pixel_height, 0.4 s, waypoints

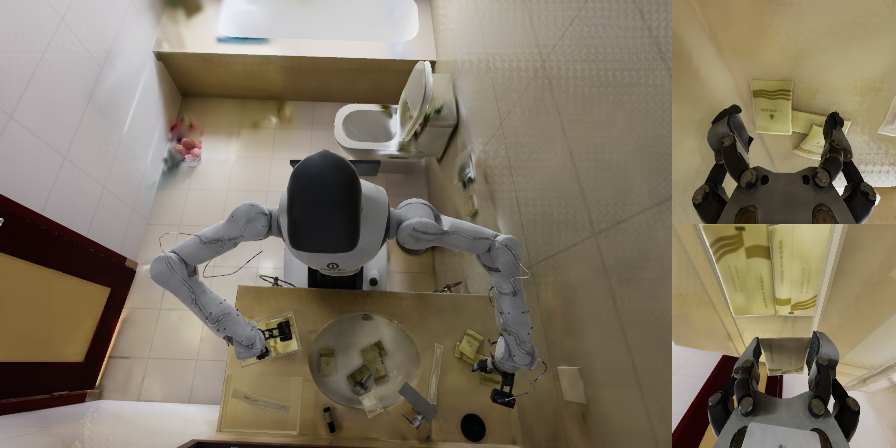R -271 1308 61, 3 100 1, 27 0 -96, 66. L 562 1316 -40, 2 96 -28, -96 10 27, 102. Camera 1372, 0 92 39, 100 0 0

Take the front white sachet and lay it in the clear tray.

R264345056500500500483 L490375047509499501507
